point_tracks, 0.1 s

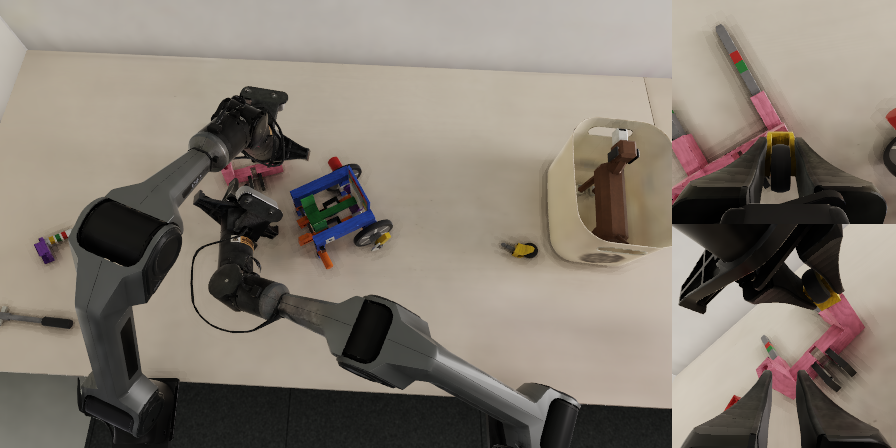R -179 -67 894, -10 -75 65, 73 39 56, 16. L -120 -136 915, 7 4 100, 97 23 -8, 19. Camera 878, 0 -37 -93
0: (236.9, 238.1, 0.816)
1: (230.8, 183.6, 0.884)
2: (247.4, 192.0, 0.904)
10: (257.7, 138.2, 0.796)
11: (282.4, 154.5, 0.914)
12: (262.4, 150.0, 0.917)

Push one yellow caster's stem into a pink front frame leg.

0: (236.9, 238.1, 0.816)
1: (231.1, 183.8, 0.884)
2: (247.3, 191.9, 0.904)
10: (257.3, 137.6, 0.794)
11: (276.7, 153.3, 0.912)
12: (266.5, 151.0, 0.914)
